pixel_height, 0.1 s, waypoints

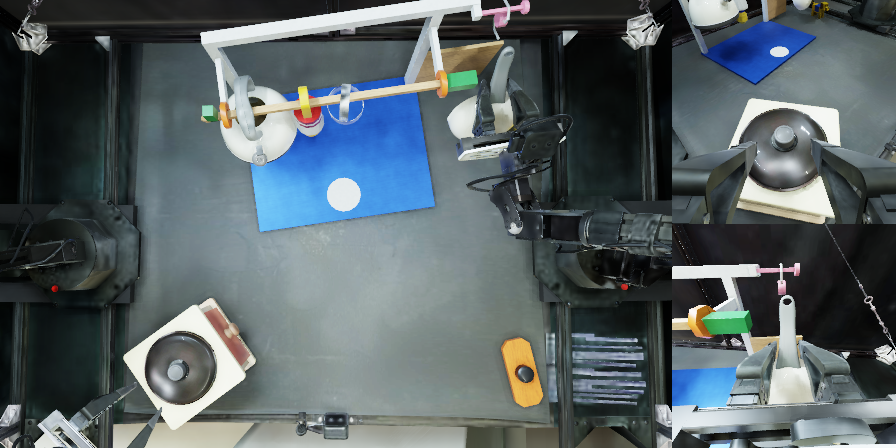R 242 685 255, -15 5 99, 99 1 15, 30. L -294 685 -225, 60 52 62, 72 1 -70, 46. Camera 870, -1 100 6, 100 1 0

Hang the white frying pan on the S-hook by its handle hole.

R495082187501500499484 L144402184502500500501
